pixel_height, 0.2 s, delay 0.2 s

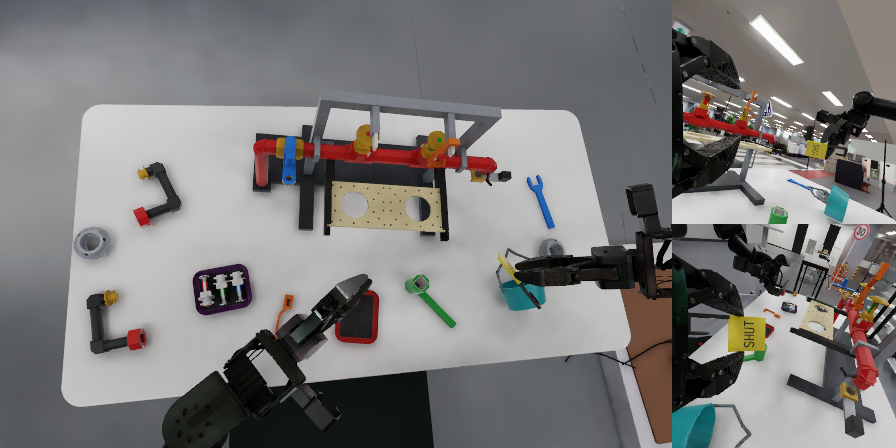R 432 662 103, -82 58 1, 54 76 36, 53. L 155 638 86, 70 -25 67, 32 95 1, 66. Camera 850, 16 95 25, 99 -16 0

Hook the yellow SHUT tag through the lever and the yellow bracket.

R477298198485495529480 L387288187520515515501
